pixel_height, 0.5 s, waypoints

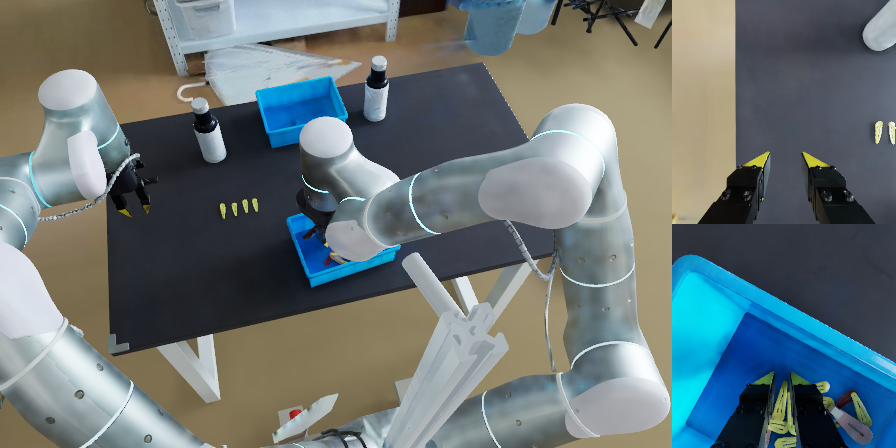R -19 1072 633, 0 100 0, 66 1 75, 15. L -466 990 668, 0 100 -1, 97 0 25, 33. Camera 1091, 0 85 53, 100 0 0

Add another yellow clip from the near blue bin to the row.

R329243017500500500498 L137209101500500500501
